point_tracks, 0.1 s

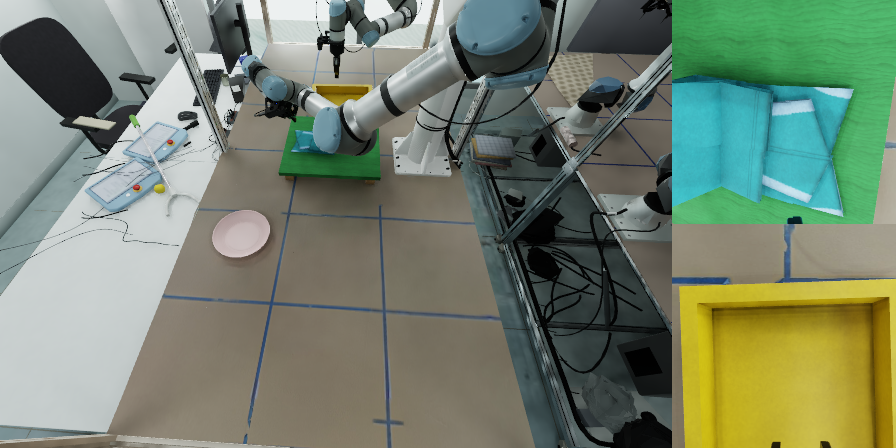R 4 -807 1532, -1 56 83, 5 -82 56, 30. L -190 -478 1293, 37 32 87, -93 16 34, 0. Camera 995, 1 -57 -82
0: (337.0, 50.7, 1.433)
1: (336.5, 76.9, 1.518)
2: (337.0, 72.0, 1.546)
10: (279.9, 100.8, 1.188)
11: (292.4, 119.8, 1.297)
12: (296.2, 118.5, 1.290)

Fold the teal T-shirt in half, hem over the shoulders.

0: (337.0, 50.7, 1.433)
1: (336.5, 76.9, 1.518)
2: (337.0, 72.0, 1.547)
10: (281.3, 100.9, 1.191)
11: (290.2, 121.0, 1.305)
12: (300.4, 117.8, 1.287)
